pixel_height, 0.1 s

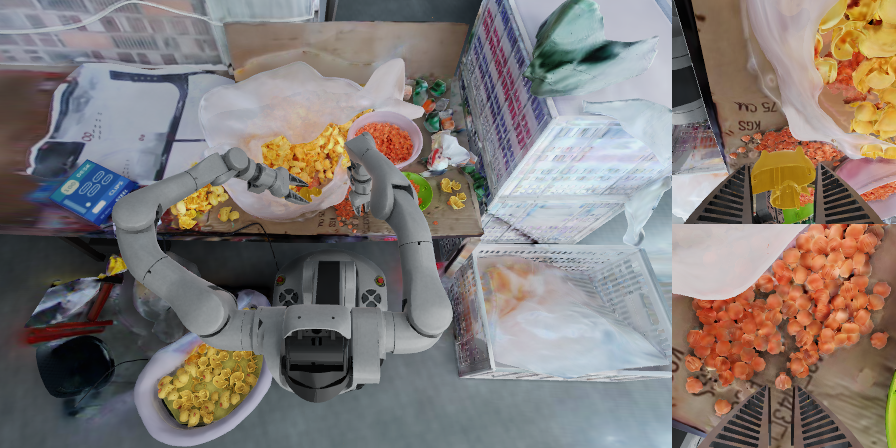R 100 1247 705, 6 100 -3, 91 -4 42, 21. L -120 1116 709, 61 78 16, -7 -15 99, 61. Camera 1268, 0 89 46, 100 0 0

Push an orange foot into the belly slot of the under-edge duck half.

R362213015499490500501 L305194152500500500486
